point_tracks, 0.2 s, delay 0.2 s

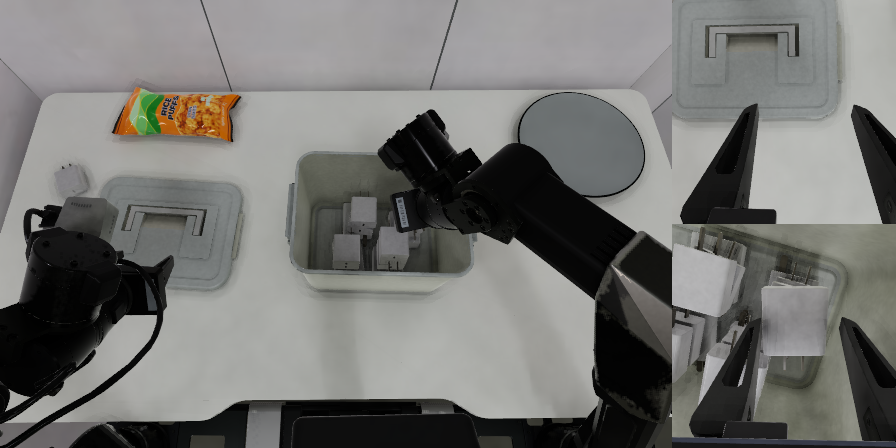R 120 -26 608, -7 -3 100, 97 -22 7, 50. L -235 44 514, 4 -34 94, 100 6 -2, 61. Camera 673, 0 -38 -92
0: (447.6, 204.2, 0.489)
1: (396.0, 210.8, 0.606)
2: (442.7, 200.5, 0.611)
10: (84.2, 313.7, 0.402)
11: (175.9, 262.0, 0.513)
12: (110.2, 258.1, 0.515)

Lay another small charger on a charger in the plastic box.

0: (518.4, 233.1, 0.416)
1: (446.0, 218.7, 0.534)
2: (500.6, 209.3, 0.535)
10: (20.5, 285.4, 0.436)
11: (107.8, 239.6, 0.552)
12: (44.4, 250.2, 0.548)
